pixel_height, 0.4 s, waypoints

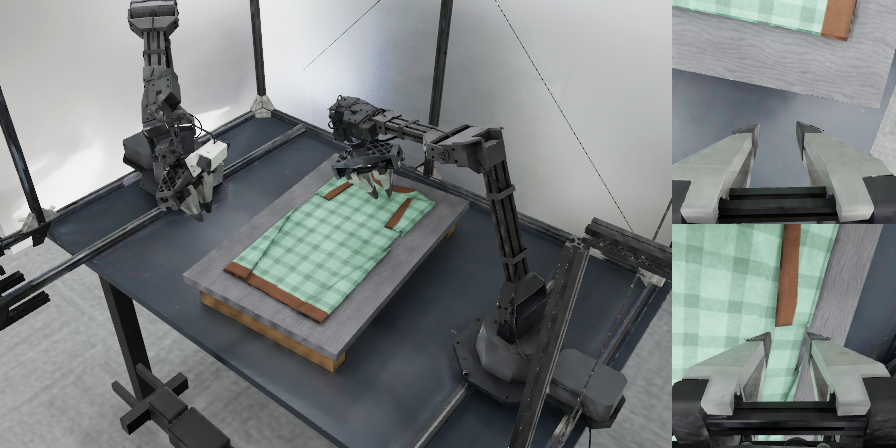R 97 824 1155, 40 92 -5, 86 -39 -33, 27. L -281 828 1090, 33 93 -13, -38 1 -93, 28. Camera 989, 0 62 79, 100 0 0

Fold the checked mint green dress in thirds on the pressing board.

R368211161505468512502 L184232143498524493501
